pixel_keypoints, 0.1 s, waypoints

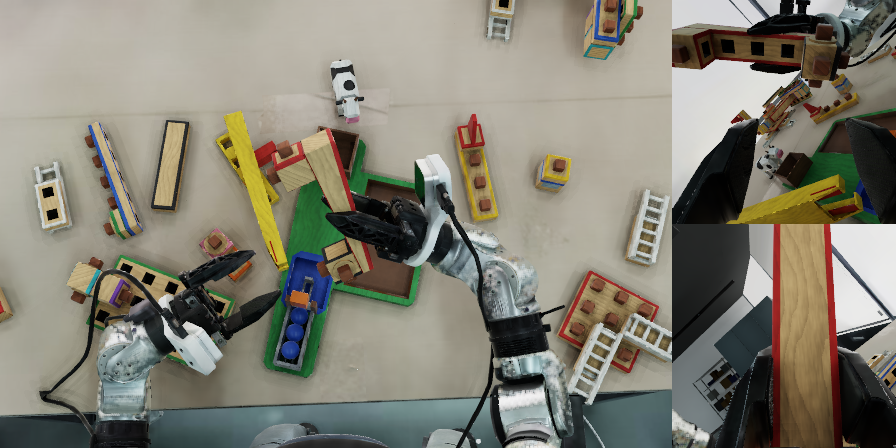R -2 -13 763, -90 -28 -34, -16 -51 84, 31. L -84 61 808, 87 -49 -4, 45 77 46, 55. Camera 928, 0 -31 -95

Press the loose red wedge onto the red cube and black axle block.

R595528499499489517496474482 L300660500409608502367529505
